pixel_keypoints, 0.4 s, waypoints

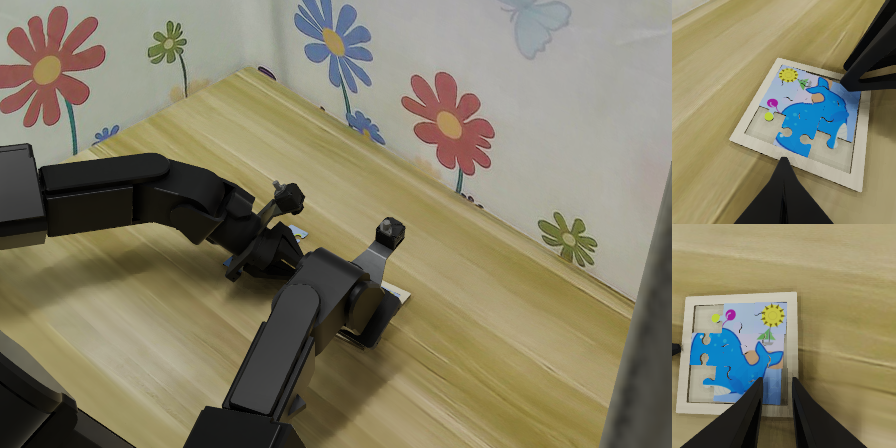R 33 113 1320, 22 29 93, 82 46 -34, 22. L -36 66 1392, 79 56 25, -22 65 -73, 0. Camera 987, 0 -75 -66

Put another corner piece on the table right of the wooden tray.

R506620504514644503540667504 L391528502463621503467605503
